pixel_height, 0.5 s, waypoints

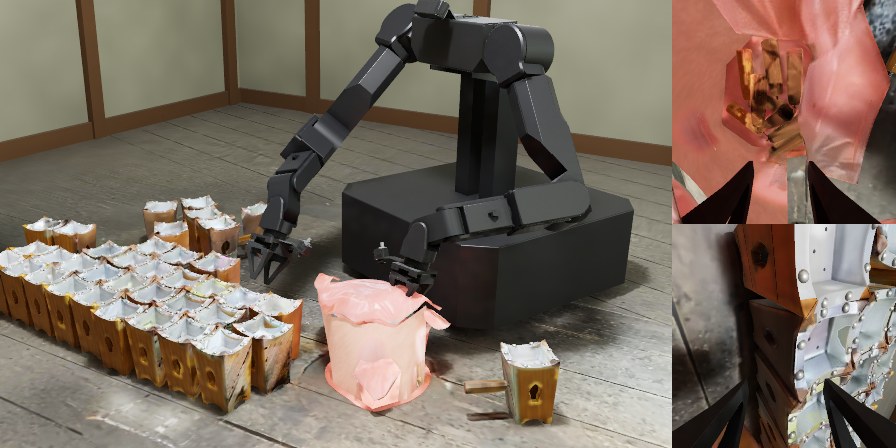R -175 755 1709, -30 83 -47, -46 -55 -70, 57. L 148 769 1585, -28 94 -21, 55 33 77, 42. Camera 916, 0 34 94, 100 0 0

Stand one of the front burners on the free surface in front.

R259278160500500501499 L403307148498500500501
